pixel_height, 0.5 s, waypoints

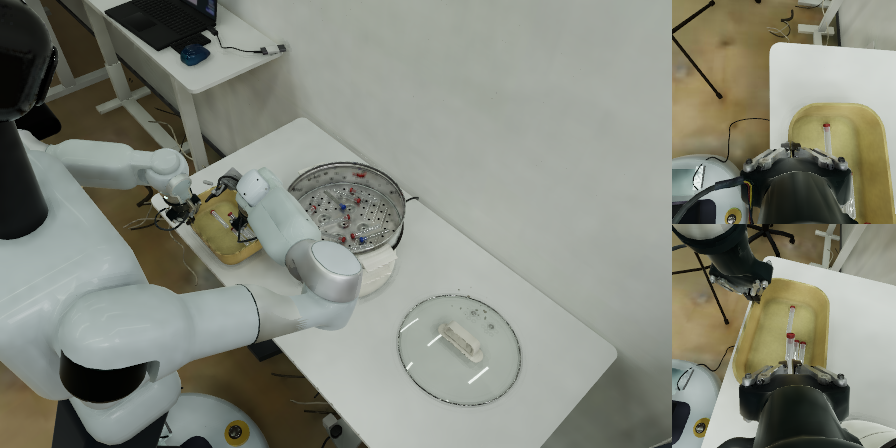R -254 1069 907, -31 86 40, 64 -12 75, 10. L -403 1106 948, -6 96 29, 75 -15 64, 4. Camera 1153, 0 76 65, 100 0 0

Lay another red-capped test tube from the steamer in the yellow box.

R240240023490519510490 L191224048500501501496
